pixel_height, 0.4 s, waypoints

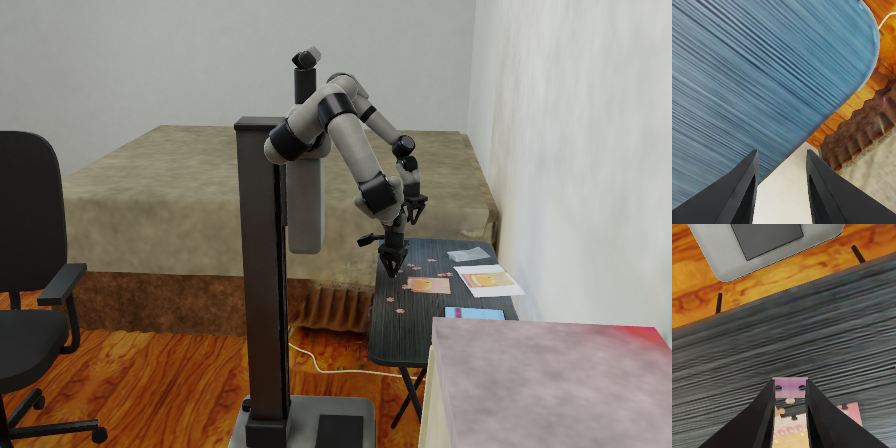R 169 791 1744, -1 100 0, 41 1 91, 18. L 254 740 2063, 1 100 -1, -53 1 84, 30. Base. Camera 822, 0 34 94, 100 0 0

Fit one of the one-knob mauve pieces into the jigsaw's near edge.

R396274038500485500493 L411220082500500500499
